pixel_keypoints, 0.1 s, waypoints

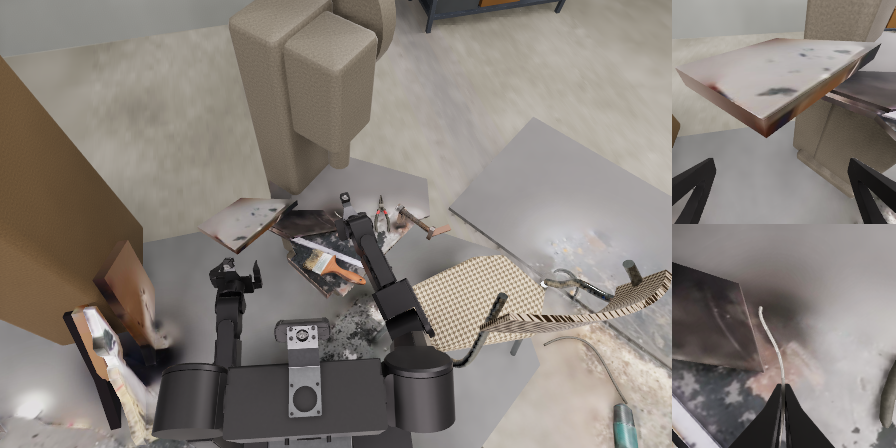R 37 5 1342, -17 -2 98, 95 -28 16, 3. L -296 126 1257, -4 -61 79, 100 -5 1, 99. Camera 1205, 0 -50 -86

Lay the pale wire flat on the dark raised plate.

R509498509499500508502498507 L398604500423559500386562500
